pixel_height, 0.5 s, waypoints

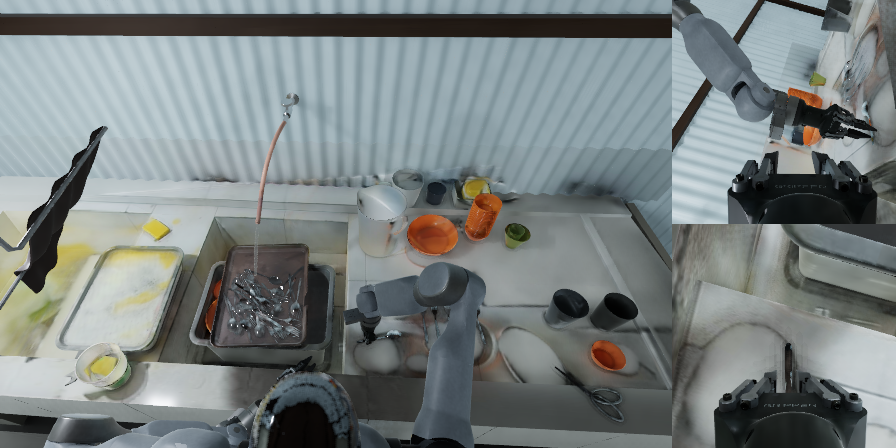R 89 1280 526, -1 100 -1, -21 1 98, 22. L -96 1088 379, 70 1 72, 18 96 -19, 41. Camera 1296, -1 76 65, 100 2 0

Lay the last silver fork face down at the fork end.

R366341012501499500497 L311363208500500500501
